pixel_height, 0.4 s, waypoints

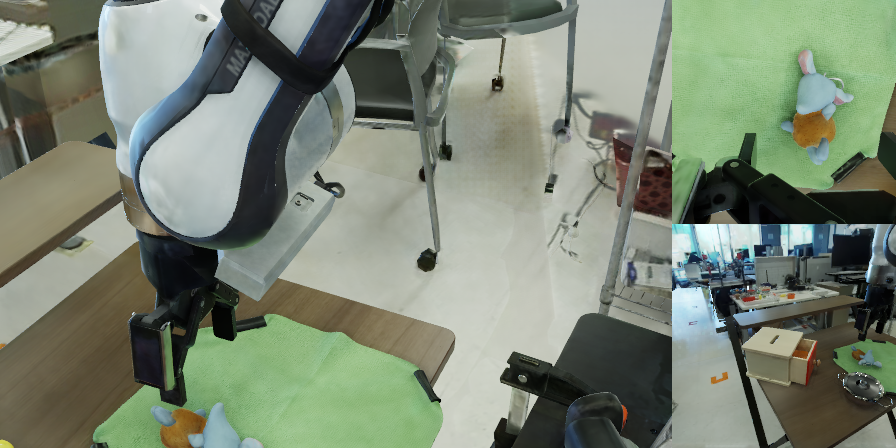R -121 502 547, 1 100 0, -37 0 -93, 89. Camera 601, 0 54 84, 100 0 0

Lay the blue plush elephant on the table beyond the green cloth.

R197426032500500500500
